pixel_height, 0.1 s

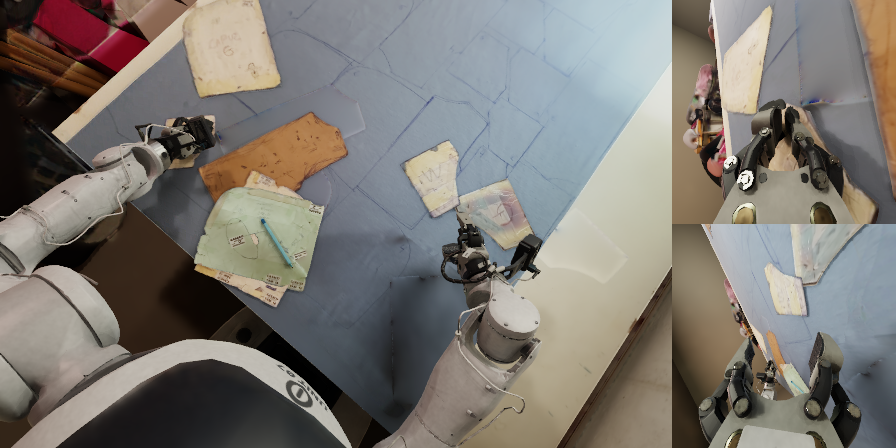R 255 778 174, -6 59 81, 4 81 -59, 80. L -323 867 459, 50 50 71, 30 67 -68, 0. Camera 882, 0 97 23, 100 0 0

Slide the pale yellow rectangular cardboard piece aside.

R458230104500500500499 L207126014499500500500
